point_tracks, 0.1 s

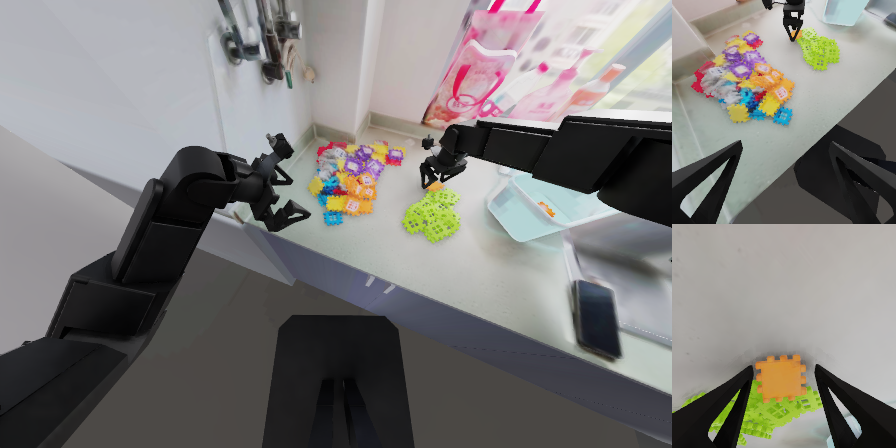R 323 -138 622, 1 53 85, 93 -32 18, 70. L -85 -57 401, 63 7 77, 46 77 -44, 99. Base. Camera 482, 1 -51 -86
0: (452.1, 151.1, 0.520)
1: (422.2, 186.1, 0.613)
2: (444.9, 178.6, 0.630)
10: (238.0, 183.9, 0.308)
11: (306.9, 218.5, 0.375)
12: (286.5, 178.8, 0.428)
base: (0.000, 0.000, 0.000)

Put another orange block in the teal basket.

0: (451.3, 153.6, 0.524)
1: (423.2, 187.8, 0.617)
2: (442.9, 181.3, 0.632)
10: (238.0, 183.9, 0.308)
11: (306.9, 218.5, 0.375)
12: (286.6, 178.8, 0.428)
